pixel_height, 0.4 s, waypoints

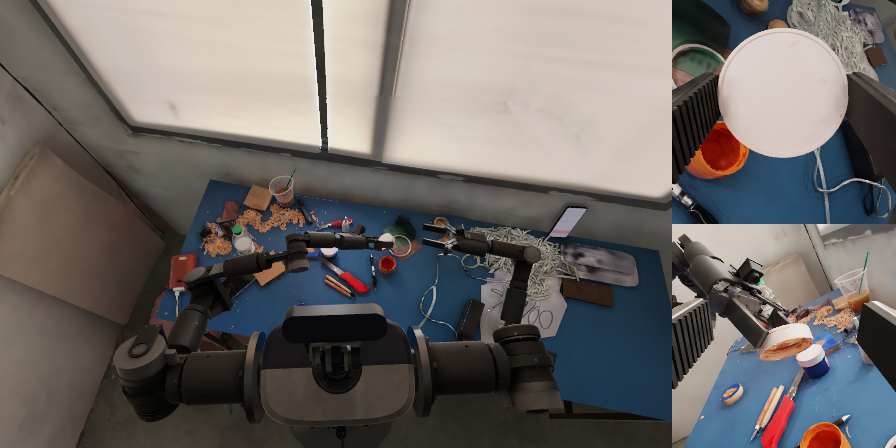R 266 1068 519, -97 0 22, 20 47 86, 73. L 147 1123 514, 83 52 21, 54 -65 -53, 63. Camera 1310, -1 89 46, 100 1 0

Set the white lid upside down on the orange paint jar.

R423234242500500499502 L387249171539518522494
